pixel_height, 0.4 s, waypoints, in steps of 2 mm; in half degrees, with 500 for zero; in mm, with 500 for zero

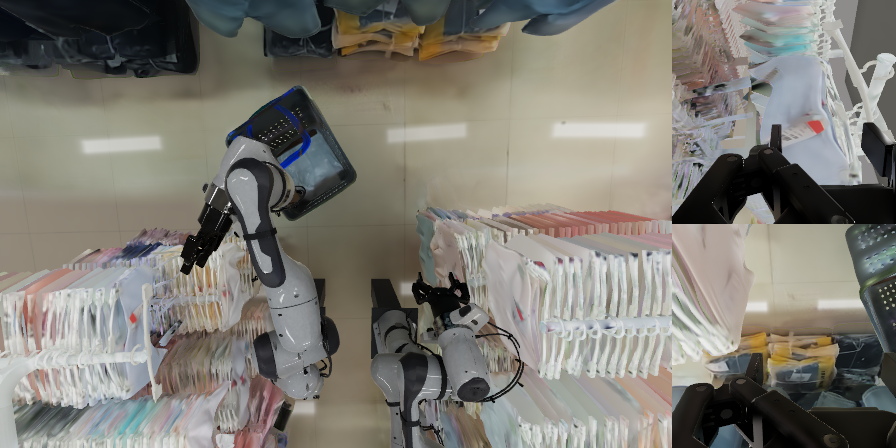R 258 907 -275, -2 88 47, -100 -2 -1, 87. L -378 725 -209, -48 1 -88, -6 -100 2, 62. Camera 1901, -4 99 -14, 100 4 0

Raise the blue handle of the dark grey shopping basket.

R434274497500500500499 L209230522500551497499
